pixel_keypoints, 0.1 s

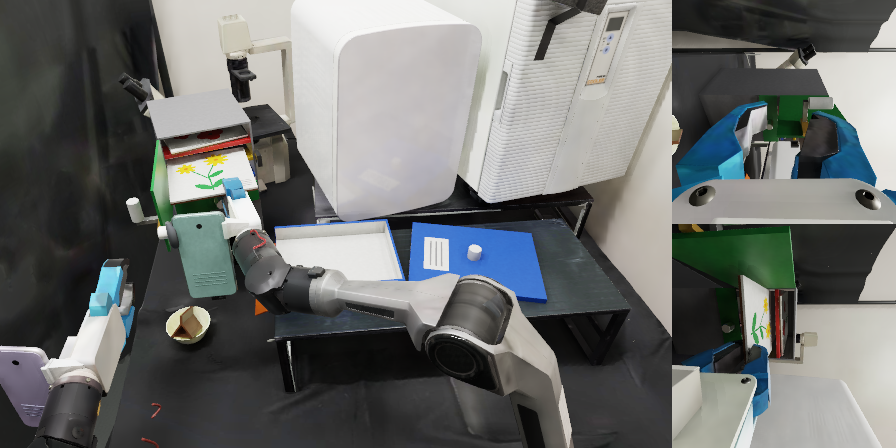R -191 -63 857, -43 -51 75, -3 -82 -57, 7. L -334 85 749, -19 -59 78, -1 -80 -61, 40. Camera 744, -1 -79 -61

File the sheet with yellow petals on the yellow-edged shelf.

R419482531397442523396428528 L276669500284561502295599498
